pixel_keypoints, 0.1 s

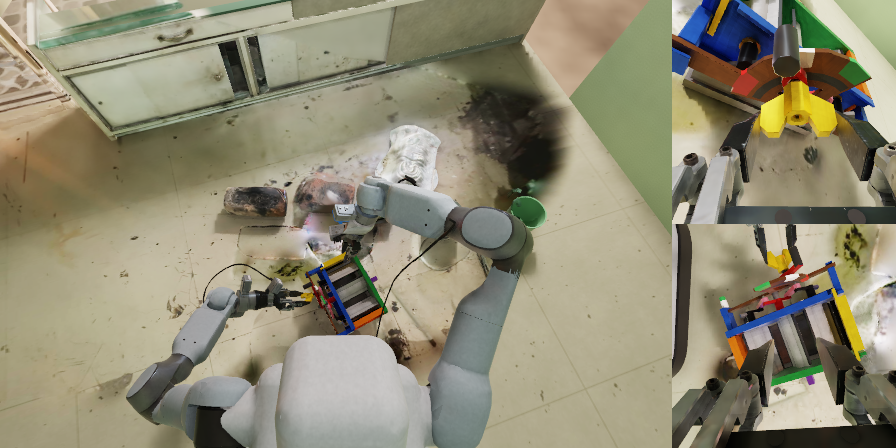R 27 104 1201, -25 61 75, -18 -79 58, 35. L -113 273 1359, 90 5 43, 38 38 -84, 56. Camera 1509, 2 -41 -91

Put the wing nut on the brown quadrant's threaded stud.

R519515500510561498507535502 L439615491472616511468606483
